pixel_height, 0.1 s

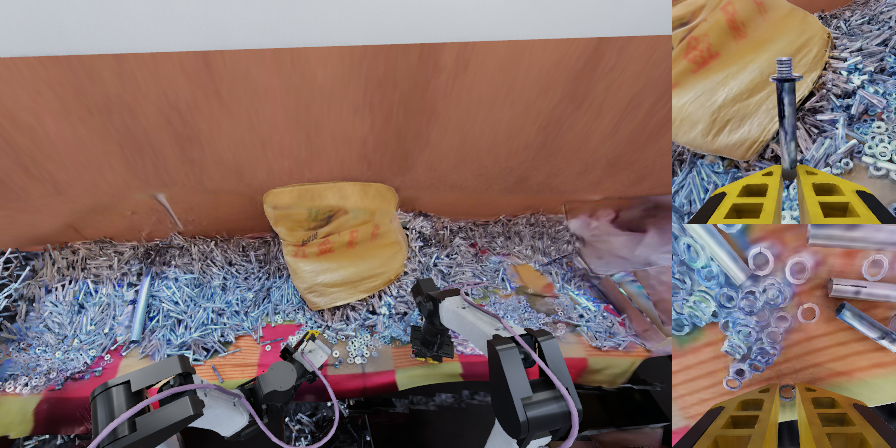R 240 851 331, 3 100 -7, 97 -5 -23, 10. L -39 766 345, 47 19 86, 77 38 -51, 7. Camera 1189, 1 73 69, 100 -1 0

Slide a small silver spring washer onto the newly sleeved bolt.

R426357339500500500490 L318337423500500500493
